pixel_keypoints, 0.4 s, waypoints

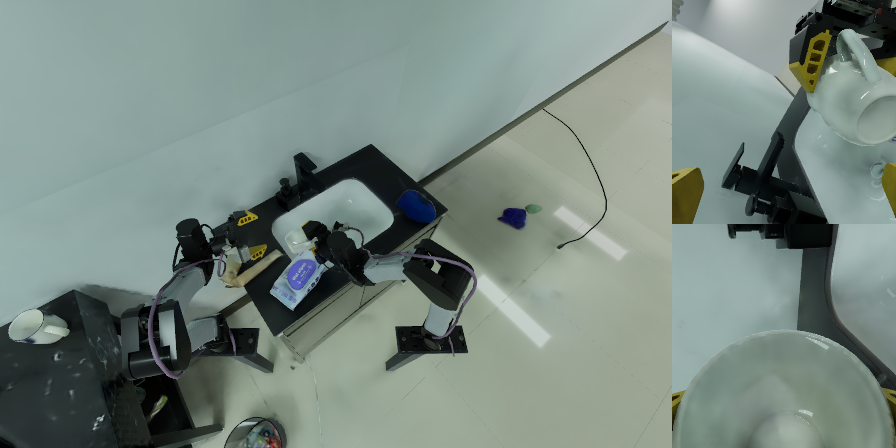R -89 39 932, -69 -40 60, 21 69 70, 83. L -232 26 856, 90 -31 31, 16 89 43, 94. Camera 943, 1 -53 -85

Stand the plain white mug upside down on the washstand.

R500538476472494474475521461 L395531510440542503433494471
